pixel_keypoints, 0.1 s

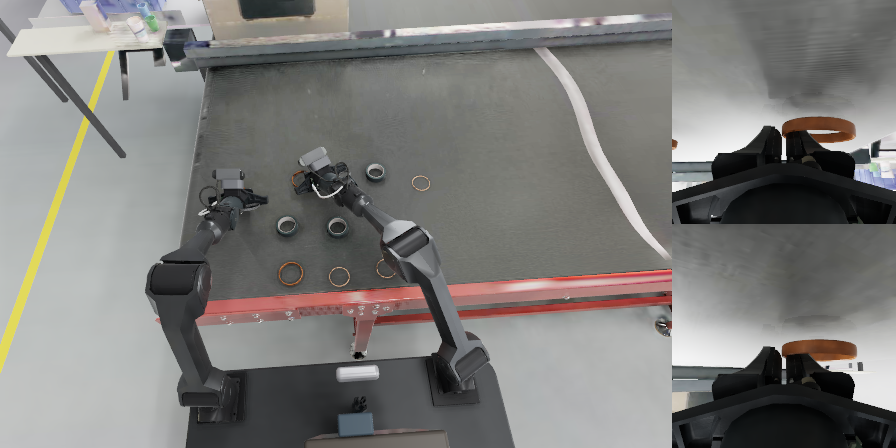R -75 -154 1115, -43 -31 84, -84 49 -25, 4. L -270 -92 1086, 2 -35 94, -100 0 2, 3. Camera 936, -2 -48 -87

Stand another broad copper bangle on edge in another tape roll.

R492438500478424499474427501 L399472500407454500413454500
